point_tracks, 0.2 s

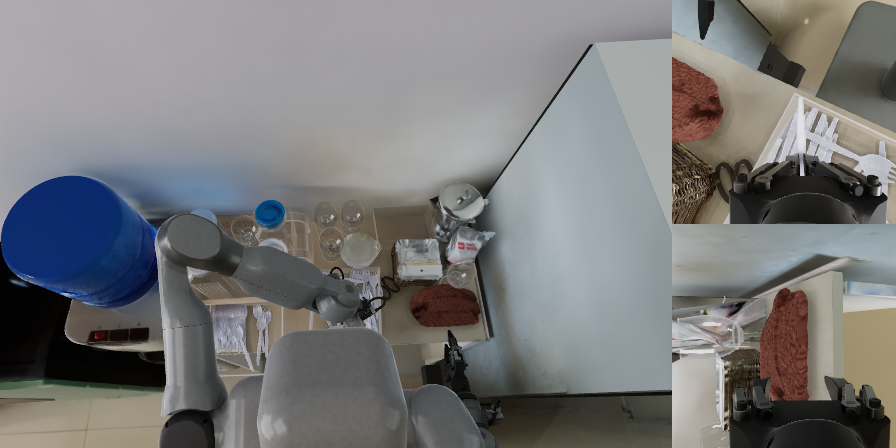R 317 329 1191, -2 -64 77, 2 77 64, 64. L 79 269 1201, 29 36 89, -84 54 6, 7. Camera 1280, -1 -39 -92
0: (458.4, 379.2, 1.098)
1: (450.2, 331.2, 1.164)
2: (445.9, 348.8, 1.217)
10: (352.9, 310.8, 1.095)
11: (359.9, 320.6, 1.202)
12: (367.8, 315.6, 1.201)

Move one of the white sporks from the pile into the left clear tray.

0: (458.5, 379.2, 1.098)
1: (450.3, 331.2, 1.164)
2: (446.0, 348.7, 1.217)
10: (352.9, 310.8, 1.093)
11: (360.9, 319.9, 1.201)
12: (366.8, 316.2, 1.199)
